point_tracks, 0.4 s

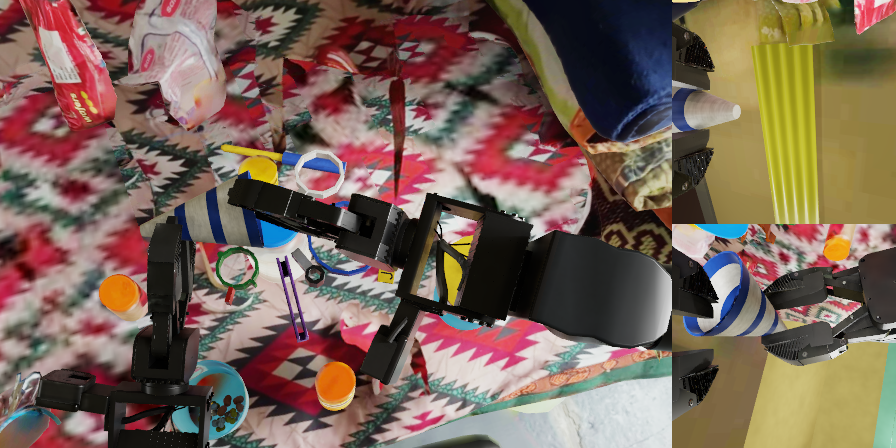R -89 -24 615, -92 -25 31, -27 -21 -94, 29. L -171 3 647, 7 -100 0, 5 0 -100, 37. Camera 865, 0 -35 -94
0: (358.2, 229.7, 0.577)
1: (257.9, 205.9, 0.637)
2: (238.7, 194.1, 0.592)
10: (168.6, 338.2, 0.647)
11: (170.9, 226.5, 0.619)
12: (182.2, 226.3, 0.676)

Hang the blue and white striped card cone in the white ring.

0: (357.7, 228.8, 0.576)
1: (252.6, 200.5, 0.624)
2: (244.6, 195.7, 0.605)
10: (168.7, 338.2, 0.647)
11: (174.7, 226.4, 0.637)
12: (178.7, 226.4, 0.657)
